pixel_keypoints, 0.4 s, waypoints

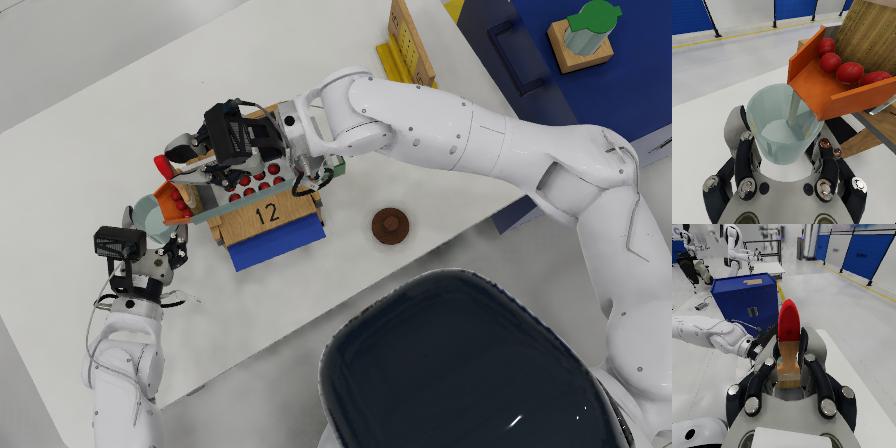R -206 -72 943, -95 30 0, -30 -94 17, 26. L -274 -17 1149, 14 -92 37, 99 12 -7, 75. Camera 1314, 0 -19 -98

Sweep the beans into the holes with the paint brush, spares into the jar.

R422361462333419466329397461 L309592500343488501310482499
